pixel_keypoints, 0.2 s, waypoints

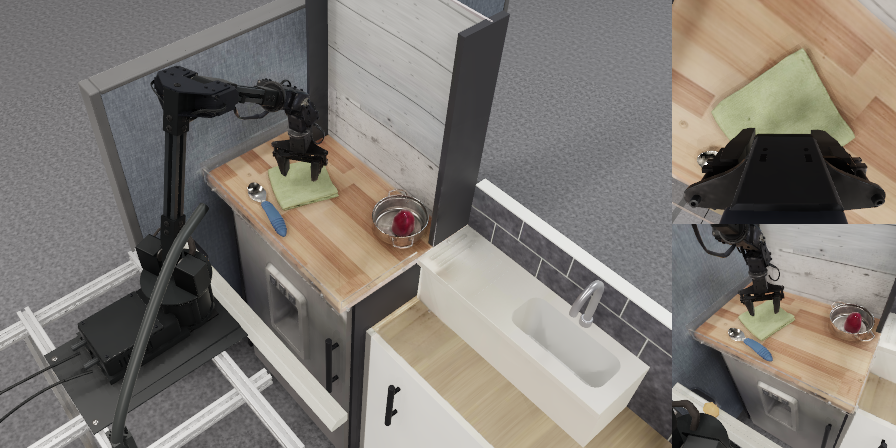R -63 -96 1293, 1 67 75, 97 19 -18, 50. Camera 929, 0 -68 -74

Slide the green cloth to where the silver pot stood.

R463356511445427510485439510
